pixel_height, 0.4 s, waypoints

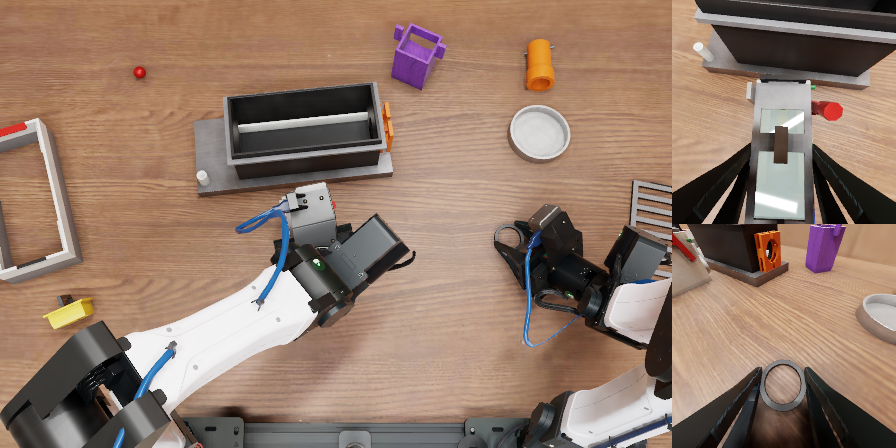R 276 884 269, -59 49 64, 73 0 68, 44. L -25 811 238, -13 82 55, 97 0 23, 56. Camera 895, 1 95 31, 100 -1 0

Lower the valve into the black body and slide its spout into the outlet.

R518226043499500501456 L312243083500500500459
